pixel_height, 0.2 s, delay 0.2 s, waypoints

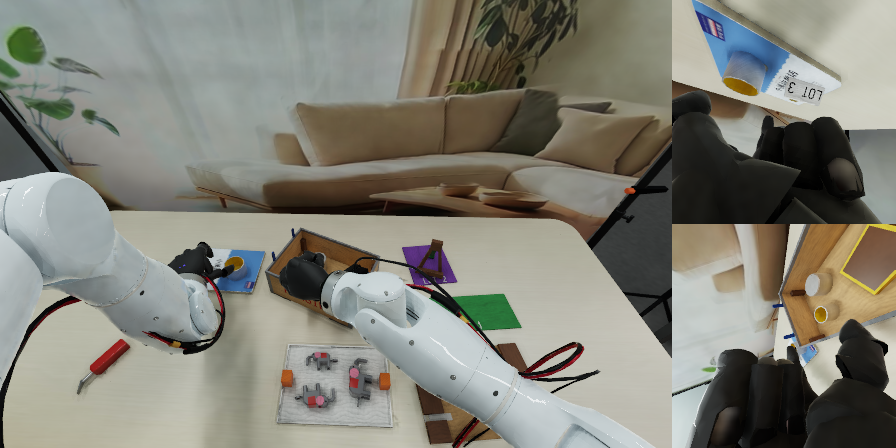R -66 552 418, -2 81 58, 87 30 -40, 66, tips -27 -112 202, -23 -192 198, -20 -127 109, -5 -129 101, 11 -125 93. L -310 618 479, 41 67 62, -84 1 54, 64, tips -43 95 193, -40 170 192, -33 122 110, -15 126 104, -3 128 97. Camera 704, -1 70 72, 100 1 0

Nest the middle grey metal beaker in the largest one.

R309260134487513492502t501499500i501501500m500500500r500500500l500500500 L217267086500501501503t501501500i501499500m500500500
